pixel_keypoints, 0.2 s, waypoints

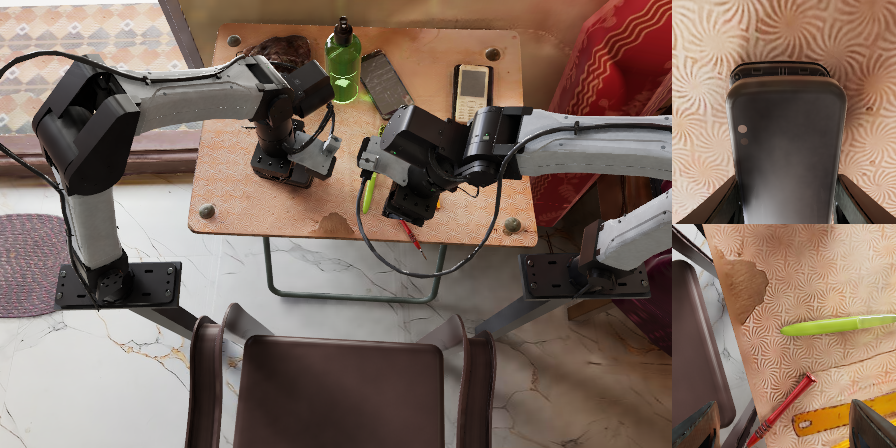R 93 -46 835, -37 20 91, 31 -89 33, 65. L -95 -105 947, 1 34 94, -27 91 -32, 45. Camera 886, -2 -34 -94

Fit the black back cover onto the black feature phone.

R599425500551494499565421501 L442363502445434504455390501
